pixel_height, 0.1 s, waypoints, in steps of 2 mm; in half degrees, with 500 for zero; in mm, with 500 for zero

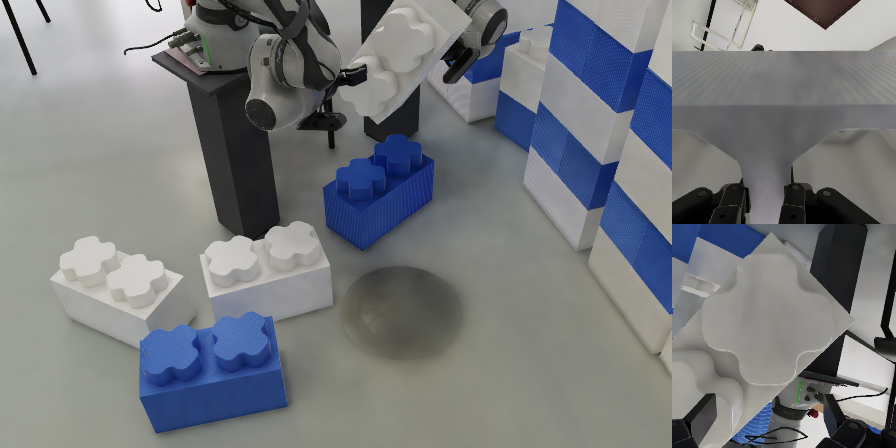R -10 814 1369, 48 24 84, -87 24 43, 88. L 146 855 1535, -66 -37 -65, 54 -84 -8, 26. Camera 1367, -3 69 72, 100 5 0

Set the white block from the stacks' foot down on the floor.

R364064266501499499501 L410047255500500500474
